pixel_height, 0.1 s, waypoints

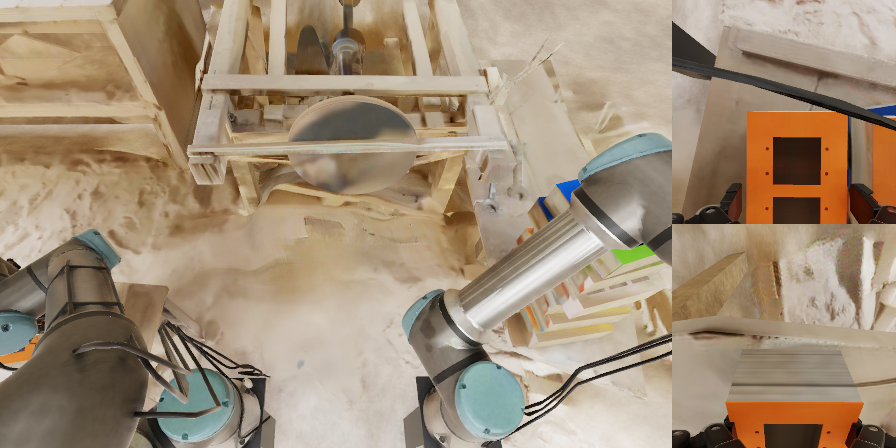R 723 876 559, -51 86 8, -15 0 -99, 78. L -579 841 274, 0 100 0, -98 0 -17, 87. Camera 937, 0 84 54, 100 0 0

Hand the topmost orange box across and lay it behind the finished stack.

R608225050500500501482 L076329069500499500501
